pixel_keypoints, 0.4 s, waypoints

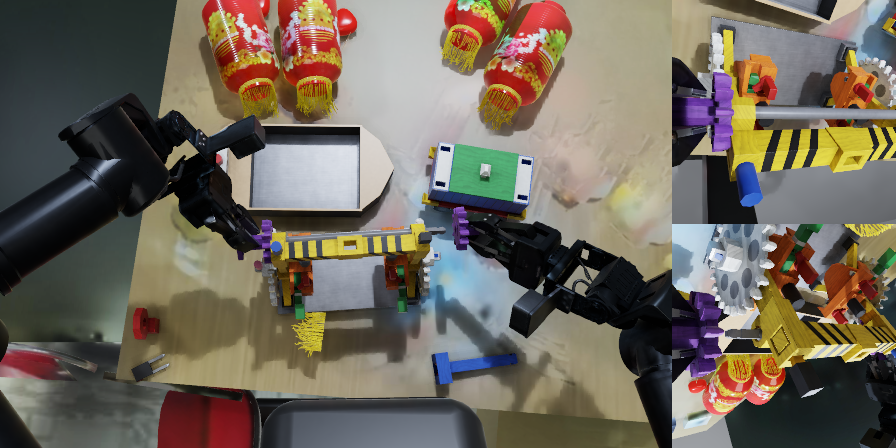R 212 8 1022, -75 -40 52, -4 -77 -64, 22. L -134 19 1011, 52 62 60, 6 67 -74, 23. Camera 1162, 0 -24 -97

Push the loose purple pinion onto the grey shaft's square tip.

R707560502635516494636502508 L360442500411525508412513492
